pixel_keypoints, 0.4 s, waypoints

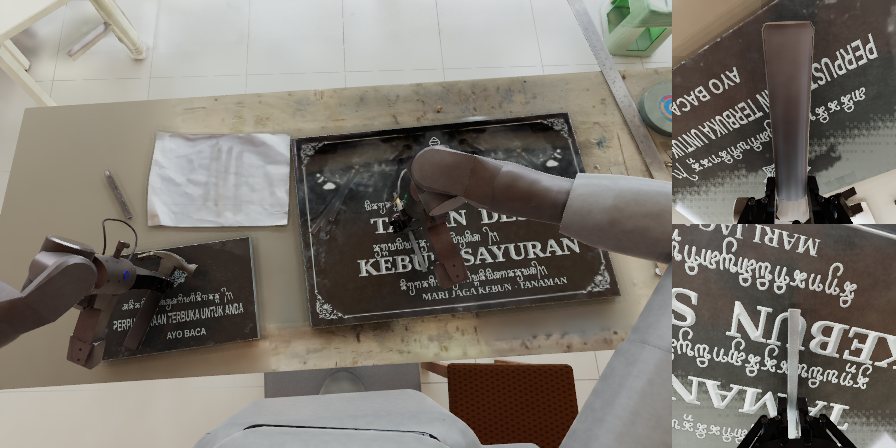R 147 10 835, 2 27 96, -95 31 -7, 9. L -338 107 801, 6 16 99, -94 -32 11, 28. Camera 855, -2 -26 -96

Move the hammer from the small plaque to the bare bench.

R602490472593514476584515478 L253583483287581484297585489
